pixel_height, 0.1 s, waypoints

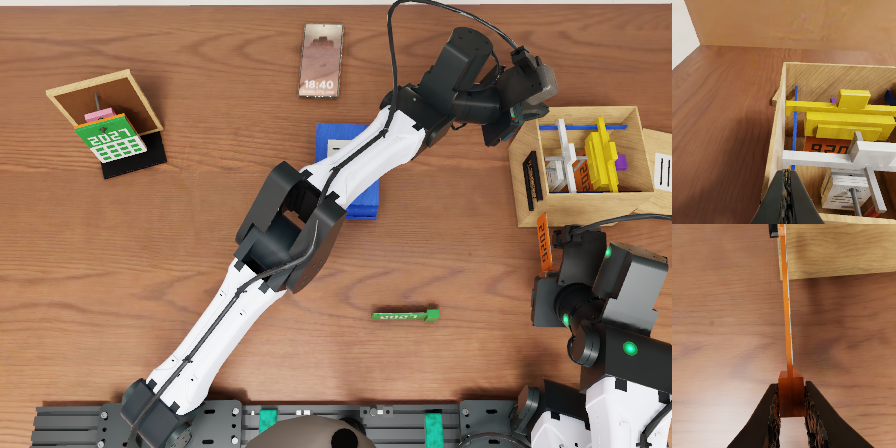R 305 777 195, 2 83 55, 100 -1 -2, 12. L 304 734 442, 95 31 8, 8 -1 -100, 0. Camera 883, 0 94 34, 100 0 0

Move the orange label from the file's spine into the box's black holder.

R549274108501498502498 L530123121494500505500
